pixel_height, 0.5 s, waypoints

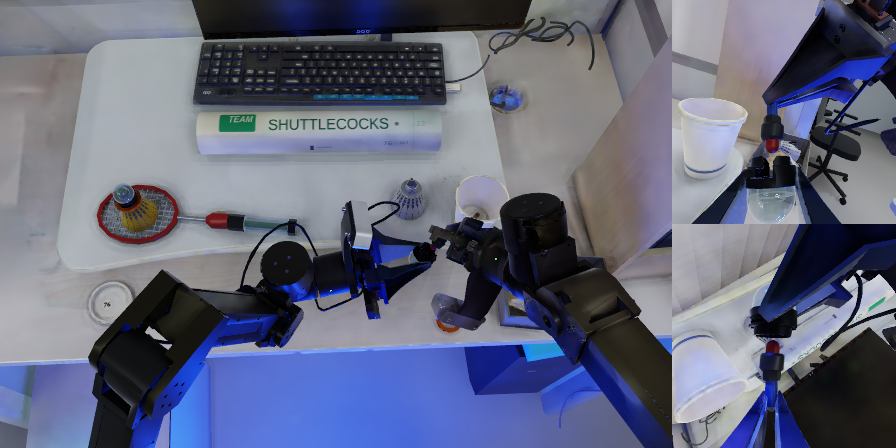R 151 715 332, -37 68 63, -83 -54 10, 7. L 111 766 317, 98 -13 16, 11 -33 -94, 32. Camera 909, 0 90 43, 100 1 0

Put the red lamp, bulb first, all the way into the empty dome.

R442242177500500500493 L419257143499500500468
